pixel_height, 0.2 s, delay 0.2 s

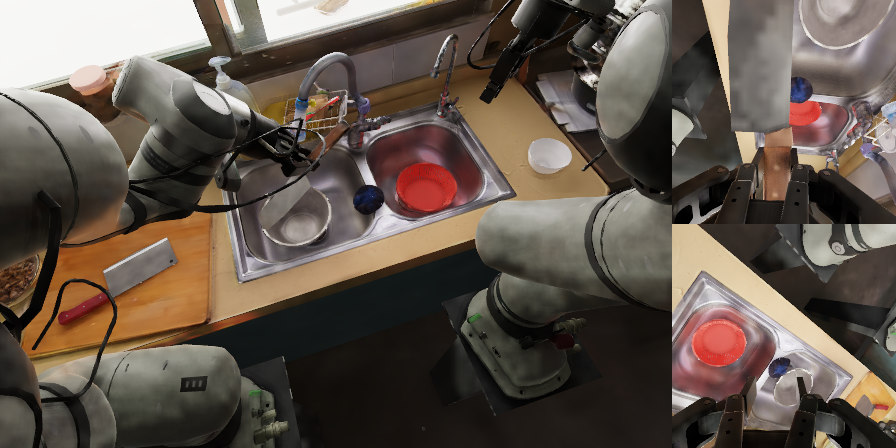R 248 500 563, -37 90 -22, -52 -40 -75, 44. L -108 564 483, 56 80 24, -39 0 92, 29. Camera 831, -8 86 50, 100 9 0

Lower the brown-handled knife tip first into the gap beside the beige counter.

R473085357493513509499 L328147284504485493472
